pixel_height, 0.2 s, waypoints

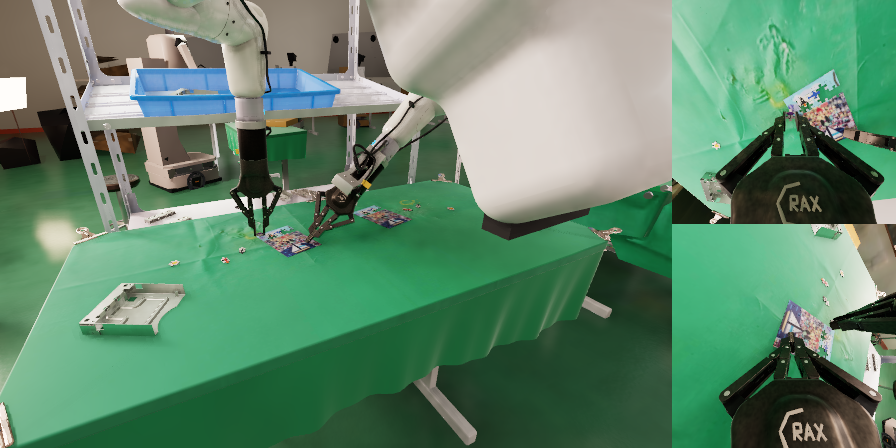R -63 365 743, -64 71 -31, -76 -50 41, 0. L -186 354 765, -2 100 2, 99 1 16, 17. Camera 381, 0 40 92, 100 0 0

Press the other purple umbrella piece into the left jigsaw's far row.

R310239015 L267228027501483500493
